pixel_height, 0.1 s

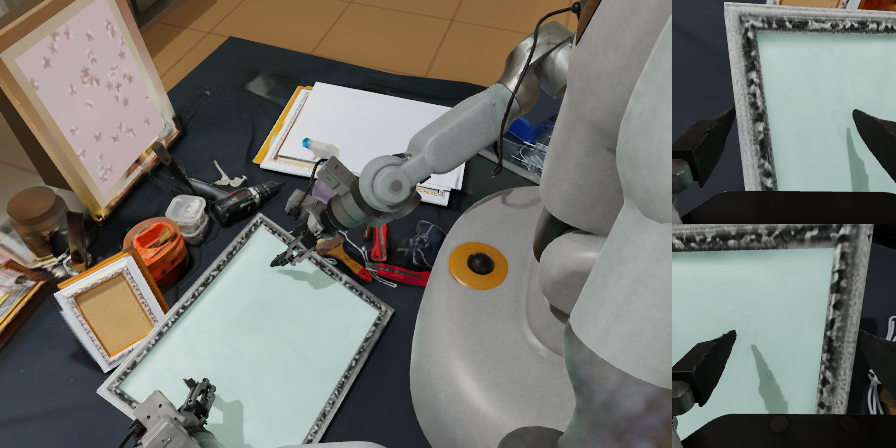R -113 815 626, -67 73 8, 33 20 92, 92. L -289 820 316, -52 59 62, 68 -16 72, 92. Camera 924, 0 76 65, 100 0 0

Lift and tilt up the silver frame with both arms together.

R265245157503492518500 L157381142512500514500
